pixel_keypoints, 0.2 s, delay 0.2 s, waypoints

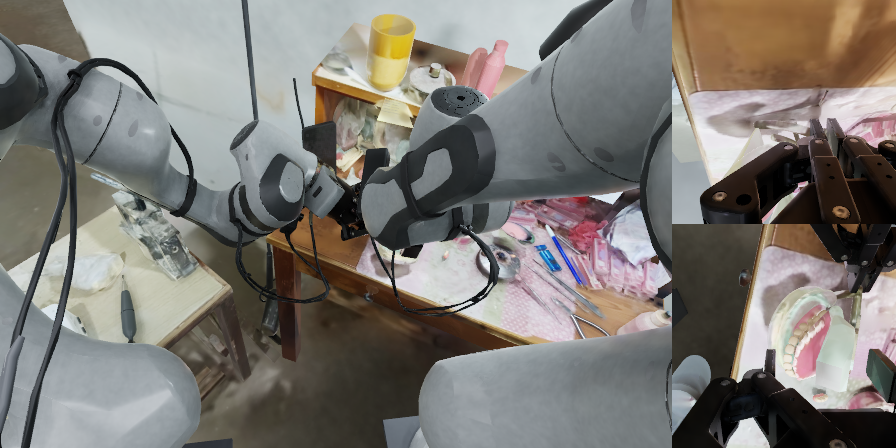R 134 21 790, -4 48 87, 16 -86 48, 70. L 84 7 879, 68 45 58, 17 -87 47, 8. Camera 736, 6 -60 -80

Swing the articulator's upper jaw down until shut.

R585464496570548496574486497 L501464500541492504538519496
